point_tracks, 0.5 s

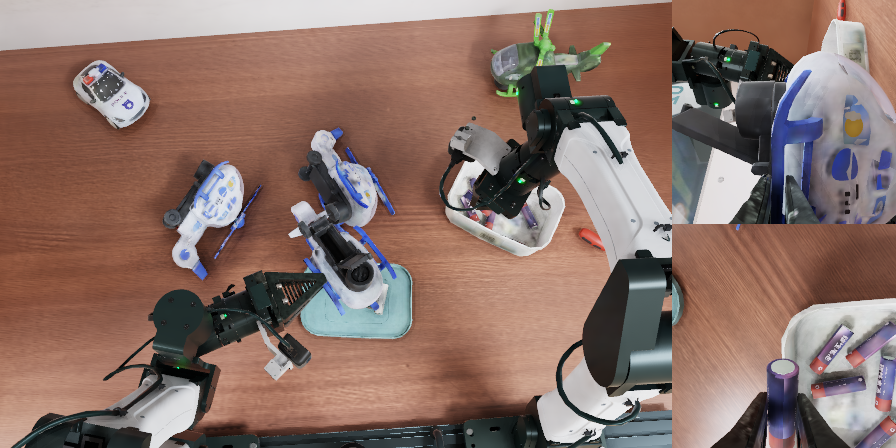R 217 -38 837, -29 31 91, 55 -72 42, 13. L -26 79 746, 91 -37 18, -4 37 93, 5. Camera 900, 0 -32 -95
0: (527.9, 167.2, 0.728)
1: (475.1, 206.7, 0.830)
2: (484.9, 191.3, 0.843)
10: (232.2, 318.8, 0.724)
11: (316.7, 285.6, 0.757)
12: (316.8, 280.6, 0.734)

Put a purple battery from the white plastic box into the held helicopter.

0: (467.1, 161.3, 0.655)
1: (416.2, 193.9, 0.762)
2: (429.6, 181.5, 0.772)
10: (232.2, 318.8, 0.724)
11: (316.7, 285.1, 0.755)
12: (316.8, 281.1, 0.736)
